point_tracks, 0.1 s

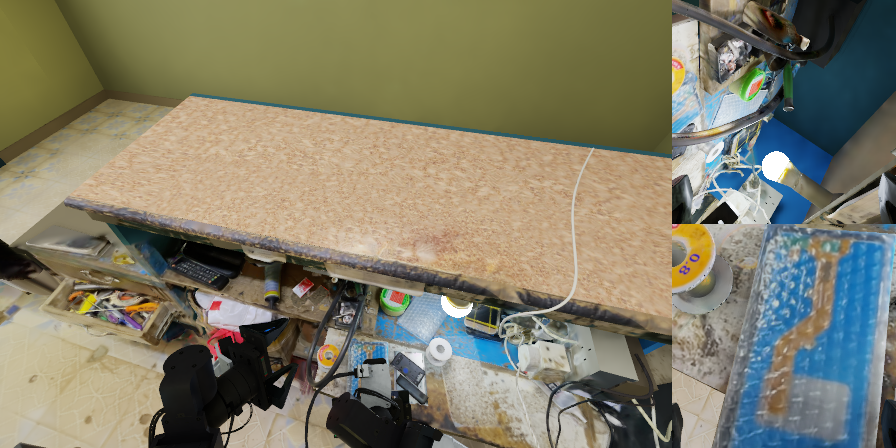R 59 353 630, -12 9 99, 99 -5 12, 97. L -91 222 565, 59 -28 76, -15 -96 -24, 92. Camera 733, 0 -67 -74
0: (380.6, 432.5, 0.511)
1: (336.3, 402.2, 0.623)
2: (393.3, 395.4, 0.637)
10: (229.8, 392.4, 0.474)
11: (280.0, 319.2, 0.552)
12: (291.4, 372.8, 0.578)

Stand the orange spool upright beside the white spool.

0: (388.3, 421.4, 0.513)
1: (336.0, 398.5, 0.614)
2: (389.6, 376.4, 0.645)
10: (229.9, 392.5, 0.474)
11: (280.1, 319.2, 0.551)
12: (291.5, 372.9, 0.578)
